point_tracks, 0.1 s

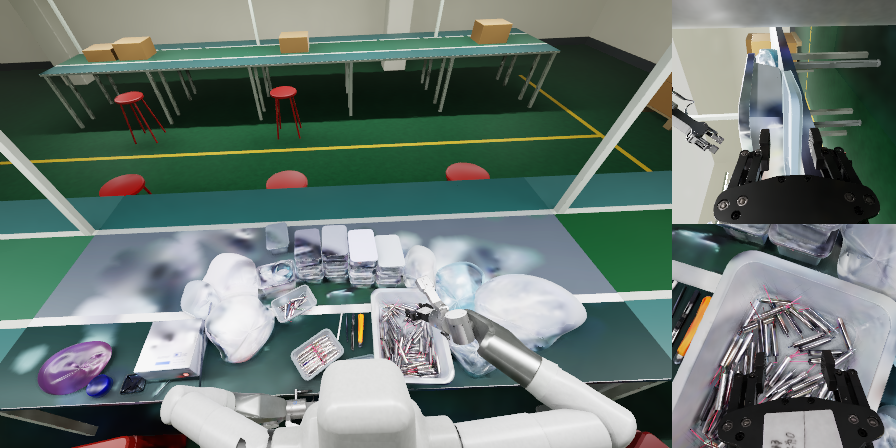R 289 310 1036, -22 8 97, 93 -29 24, 50. L 32 627 986, 100 -5 7, -2 70 71, 35. Camera 1161, -3 -69 -72
0: (433.6, 316.9, 0.920)
1: (406.9, 312.6, 1.028)
2: (423.4, 305.7, 1.045)
10: (310.4, 407.8, 0.978)
11: (344.8, 406.6, 1.006)
12: (345.5, 402.6, 0.967)

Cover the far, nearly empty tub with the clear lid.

0: (433.5, 317.0, 0.920)
1: (406.9, 312.6, 1.028)
2: (423.4, 305.8, 1.045)
10: (312.2, 407.6, 0.981)
11: (346.4, 406.4, 1.010)
12: (347.2, 402.3, 0.970)
